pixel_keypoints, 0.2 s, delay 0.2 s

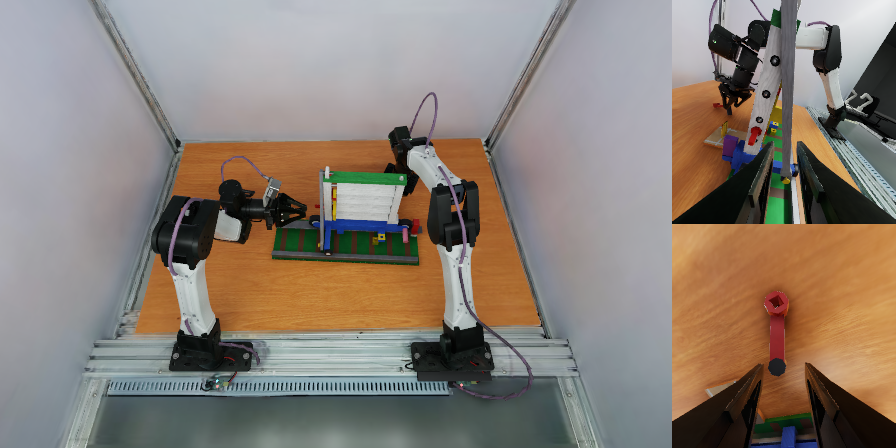R 188 -109 1123, -5 35 94, 90 43 -11, 42. L -95 -36 946, 100 4 -4, -6 65 -76, 24. Camera 944, 0 -52 -85

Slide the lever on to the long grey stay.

R564424503548442504566454505 L422478500464487503466475497
